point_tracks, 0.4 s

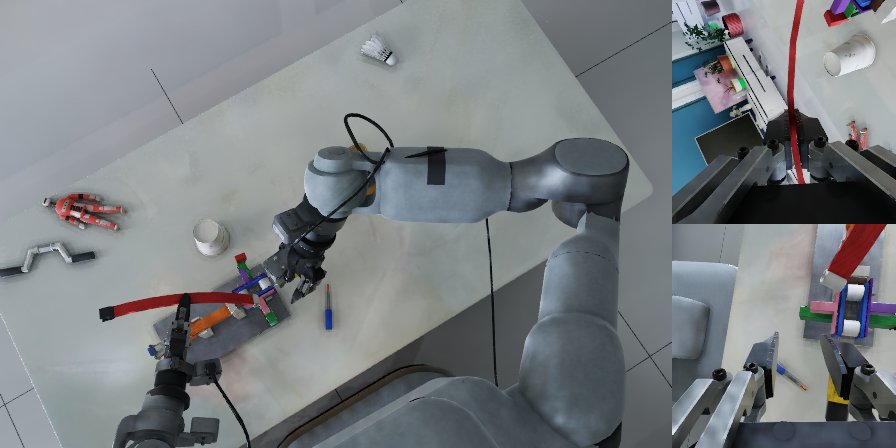R -86 123 1153, -28 60 75, -62 -71 34, 37. L -261 131 1100, 0 -78 63, -27 61 75, 5. Camera 1365, 0 -24 -97
0: (305.0, 254.6, 1.063)
1: (298.1, 303.7, 1.143)
2: (279.5, 280.1, 1.162)
10: (173.9, 363.3, 1.024)
11: (184.3, 303.5, 1.109)
12: (185.5, 296.1, 1.091)

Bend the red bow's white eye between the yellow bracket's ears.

0: (299.7, 240.3, 1.038)
1: (279.9, 294.0, 1.107)
2: (268.5, 266.7, 1.133)
10: (174.0, 363.3, 1.024)
11: (184.4, 302.9, 1.107)
12: (185.5, 296.9, 1.092)
